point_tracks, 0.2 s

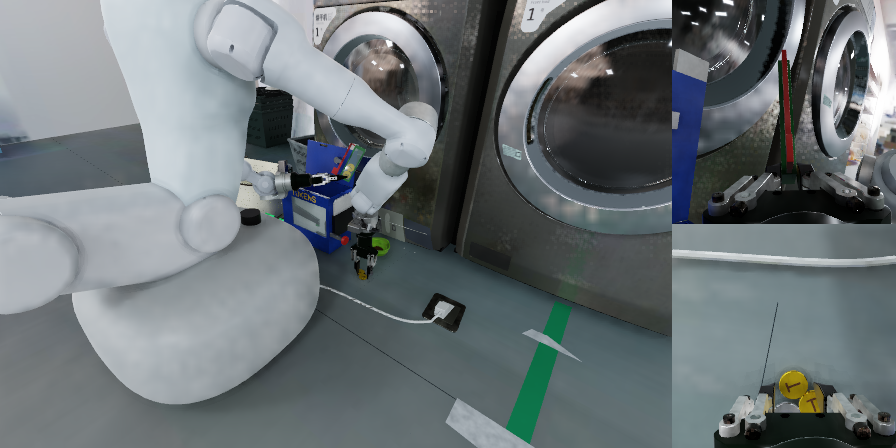R 94 177 1149, 0 87 49, -85 -26 45, 36. L 31 -165 1152, 98 -6 -17, -15 24 -96, 13. Camera 728, 0 -87 -49
0: (364.5, 245.8, 1.090)
1: (370.2, 277.2, 1.136)
2: (355.9, 271.9, 1.162)
10: (311.6, 179.8, 1.173)
11: (344.2, 177.4, 1.136)
12: (345.4, 176.4, 1.168)

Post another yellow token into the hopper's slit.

0: (364.4, 246.1, 1.090)
1: (369.5, 277.1, 1.138)
2: (356.6, 272.4, 1.161)
10: (311.6, 179.8, 1.173)
11: (344.4, 177.2, 1.143)
12: (345.1, 176.7, 1.162)
